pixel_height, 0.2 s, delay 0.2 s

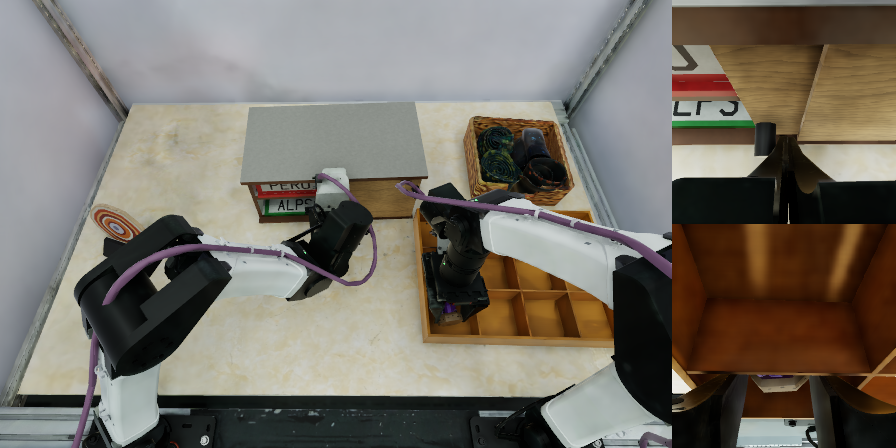R 191 681 206, 1 100 -8, 100 -1 3, 43. L -24 670 407, -3 39 92, 100 0 3, 0. Camera 709, -2 87 50, 100 2 0

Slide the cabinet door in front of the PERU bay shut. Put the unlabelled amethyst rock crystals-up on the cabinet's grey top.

R451312039498501499489 L294213049502501499500
